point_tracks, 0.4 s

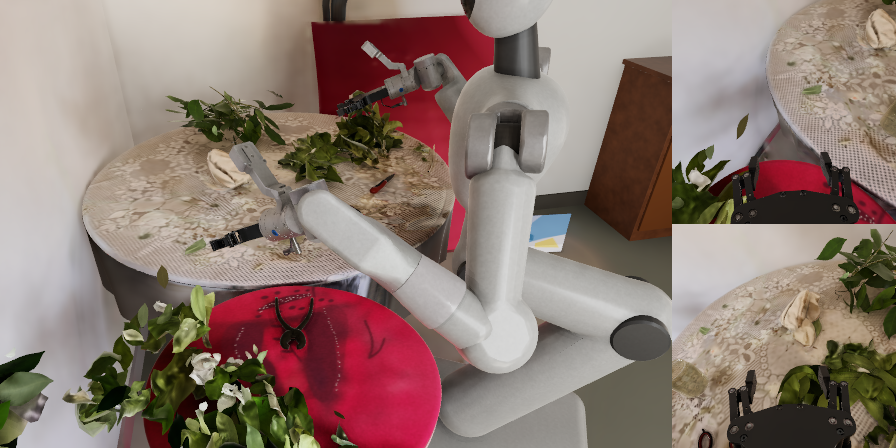R 18 -326 1443, -92 34 18, 2 -41 91, 71. L -196 24 966, -65 17 74, 66 -35 67, 71. Camera 732, 0 -85 -53
0: (382.2, 92.3, 1.422)
1: (342.3, 112.2, 1.401)
2: (342.6, 105.6, 1.484)
10: (267.9, 226.1, 0.877)
11: (251.1, 228.2, 0.996)
12: (213.1, 245.5, 0.936)

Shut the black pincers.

0: (380.6, 91.3, 1.407)
1: (344.0, 115.7, 1.379)
2: (342.4, 112.5, 1.465)
10: (259.5, 219.7, 0.903)
11: (262.7, 243.8, 1.022)
12: (220.4, 254.7, 0.973)
